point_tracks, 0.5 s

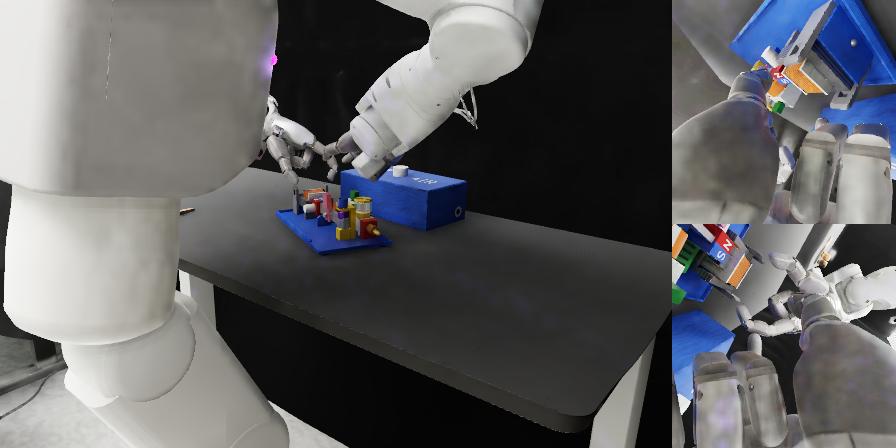R 3 -125 1103, -70 39 59, -65 -2 -76, 46, tips -46 -72 198, -43 -127 198, -19 -80 97, 0 -82 92, 20 -87 81. L -54 -95 1181, 23 94 -26, 92 -12 37, 66, tips -52 64 200, -50 140 200, -17 78 100, 1 80 93, 21 82 84. Camera 347, 0 -95 -30
0: (383.8, 130.1, 1.032)
1: (348.4, 161.9, 1.128)
2: (326.5, 158.4, 1.078)
3: (-0.046, -0.072, 0.198)
4: (-0.043, -0.127, 0.198)
5: (-0.019, -0.080, 0.097)
6: (0.000, -0.082, 0.092)
7: (0.020, -0.087, 0.081)
10: (298.4, 127.8, 1.212)
11: (329.3, 177.2, 1.197)
12: (291.0, 180.9, 1.165)
13: (-0.052, 0.064, 0.200)
14: (-0.050, 0.140, 0.200)
15: (-0.017, 0.078, 0.100)
16: (0.001, 0.080, 0.093)
17: (0.021, 0.082, 0.084)

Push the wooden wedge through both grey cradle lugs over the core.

0: (383.8, 130.2, 1.032)
1: (348.6, 162.0, 1.129)
2: (326.2, 158.4, 1.077)
4: (-0.043, -0.126, 0.198)
5: (-0.019, -0.080, 0.096)
7: (0.020, -0.088, 0.081)
10: (281.2, 108.7, 1.191)
11: (309.8, 161.4, 1.184)
12: (268.0, 165.3, 1.164)
13: (-0.051, 0.065, 0.200)
